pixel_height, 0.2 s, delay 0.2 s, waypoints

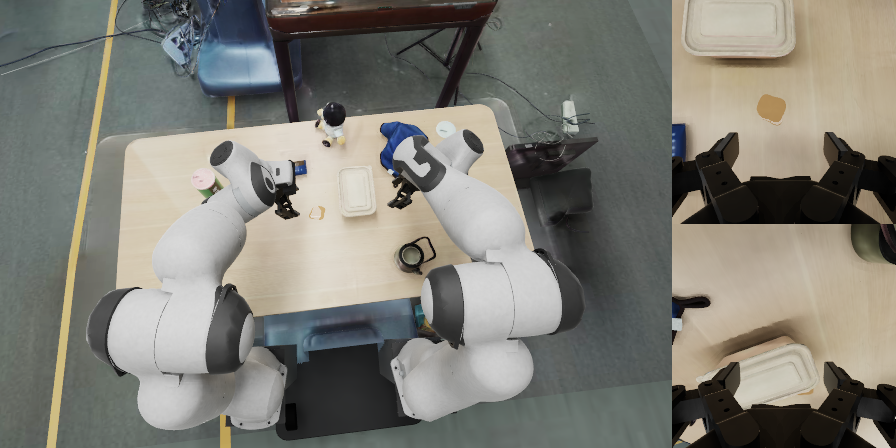R 183 1032 434, -43 90 -2, -24 -14 -96, 75. L -120 1018 402, 41 91 0, 7 -3 -100, 75. Camera 1175, 0 95 31, 100 0 0

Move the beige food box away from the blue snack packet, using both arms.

R390185126511479506499 L314192120503501492499
